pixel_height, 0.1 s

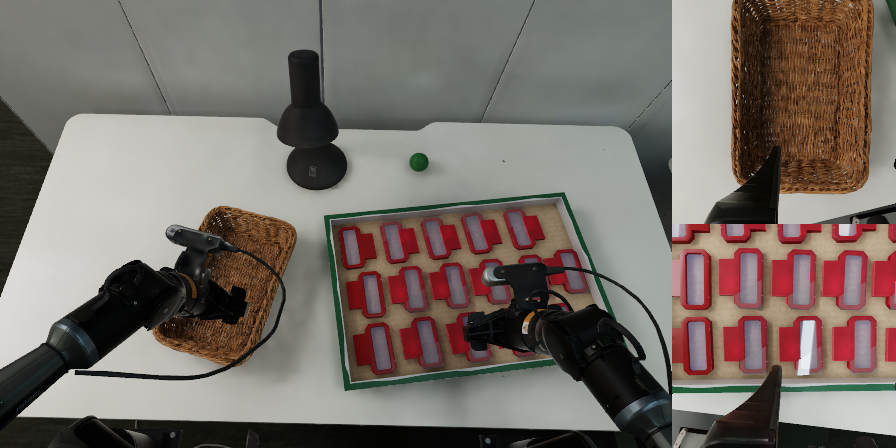R 274 711 192, -3 95 32, 100 0 9, 90. L -196 712 239, 8 95 31, 96 1 -28, 89. Camera 889, 1 89 46, 100 -1 0

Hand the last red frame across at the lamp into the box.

done
